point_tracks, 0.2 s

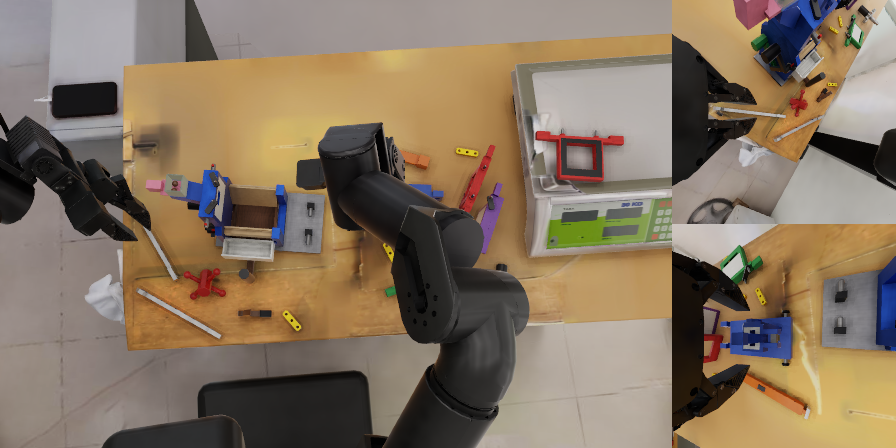R 113 -44 1102, 30 21 93, 4 -98 21, 96. L -356 7 1047, 31 46 83, -77 63 -7, 25. Camera 1113, 0 -21 -98
0: (381.3, 182.6, 0.991)
1: (395.3, 230.6, 1.090)
2: (396.4, 171.0, 1.114)
10: (93.6, 194.2, 0.947)
11: (127.2, 236.1, 1.045)
12: (147.2, 220.2, 1.048)

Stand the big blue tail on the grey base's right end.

0: (382.9, 182.5, 0.991)
1: (396.8, 230.6, 1.090)
2: (398.3, 170.9, 1.114)
10: (105.7, 201.5, 0.949)
11: (130.4, 238.6, 1.053)
12: (151.3, 225.2, 1.057)
